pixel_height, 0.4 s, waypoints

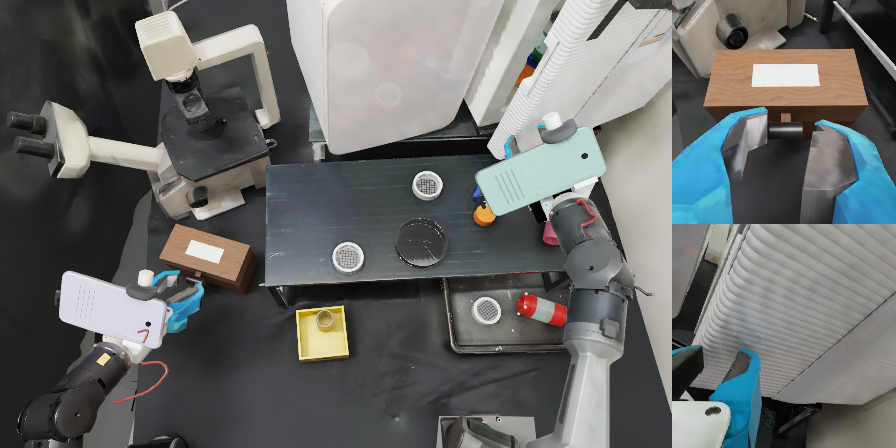R 321 623 422, 6 35 93, 83 -54 16, 35. L -284 786 221, 23 63 75, 95 1 -30, 34. Camera 910, 0 92 40, 100 0 0

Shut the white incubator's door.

R521128291503497504499 L184284124500500500501
